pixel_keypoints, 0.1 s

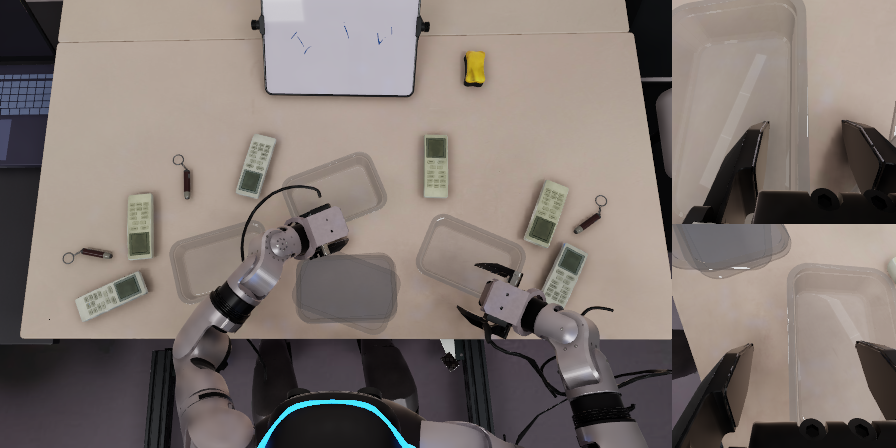R 223 106 771, -59 -25 77, 40 -92 1, 69. L 5 5 848, 62 -20 76, 36 93 -5, 50. Camera 846, -2 -21 -98

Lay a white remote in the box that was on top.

R699637502622631501646554502 L456523486511529487495470486
